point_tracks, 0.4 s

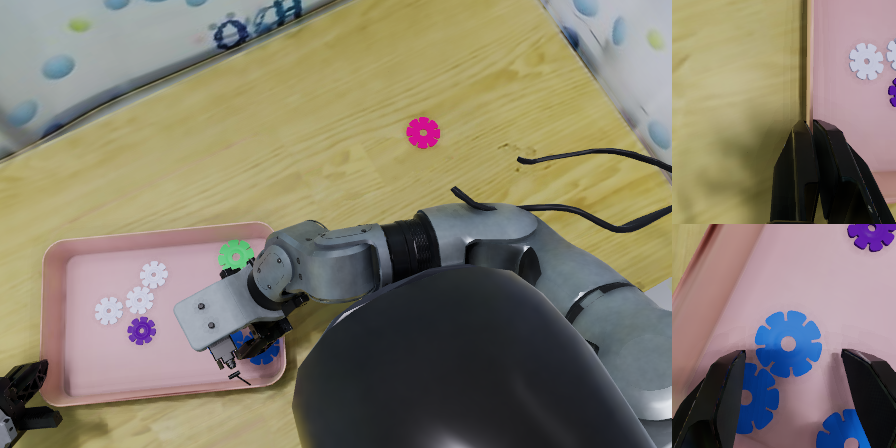R -115 115 683, -49 51 71, -49 -83 25, 51. L -313 151 653, 10 -34 93, 98 -14 -16, 3. Camera 713, 0 -28 -96
0: (277.0, 280.8, 0.598)
1: (245.5, 358.1, 0.674)
2: (216.3, 300.9, 0.692)
10: (-38.4, 445.1, 0.541)
11: (47.6, 366.9, 0.652)
12: (27.9, 369.2, 0.655)

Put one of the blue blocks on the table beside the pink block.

0: (273.1, 284.4, 0.598)
1: (242.1, 361.9, 0.674)
2: (212.3, 305.6, 0.692)
10: (-38.4, 445.1, 0.541)
11: (46.3, 367.1, 0.652)
12: (29.1, 369.0, 0.655)
